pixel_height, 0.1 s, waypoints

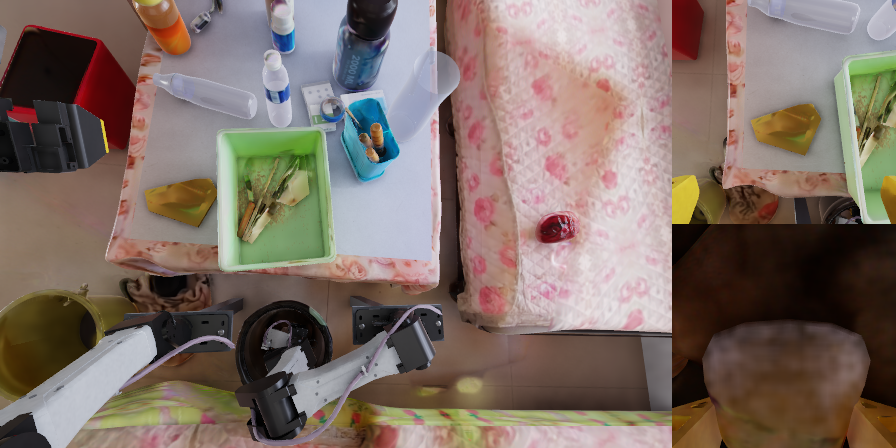R -31 1024 -232, -16 99 -6, 22 9 97, 58. L -292 317 155, 2 89 46, 100 -1 -1, 94. Camera 1140, 12 98 18, 99 -12 0

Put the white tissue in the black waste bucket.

R291339117500500500522 L041132824
